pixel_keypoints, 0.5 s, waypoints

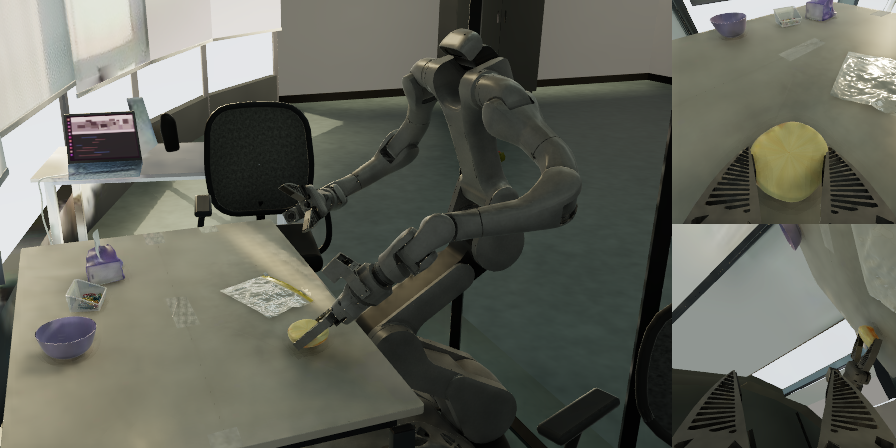R -111 -42 1920, -26 10 -96, 48 87 -4, 119. L -63 251 1650, -66 59 47, 35 -31 88, 93. Camera 834, 0 -94 -34

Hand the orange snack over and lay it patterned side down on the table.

R472472500445441500472512500 L506627500480653498463685502
